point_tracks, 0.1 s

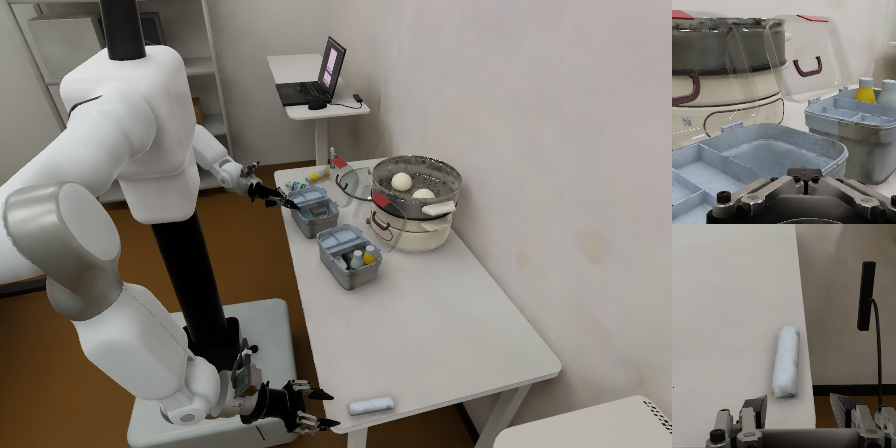R -7 390 767, 78 36 51, 25 58 -78, 54. L -133 -56 1295, 89 40 -21, -41 55 -73, 0. Camera 822, 0 -80 -59
0: (283.6, 404.3, 0.705)
1: (328.5, 393.8, 0.795)
2: (337.0, 428.3, 0.738)
10: (269.2, 195.2, 1.320)
11: (296.9, 209.6, 1.287)
12: (299.7, 206.6, 1.302)

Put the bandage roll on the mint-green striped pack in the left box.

0: (296.8, 407.6, 0.721)
1: (339.6, 396.7, 0.811)
2: (348.7, 430.7, 0.753)
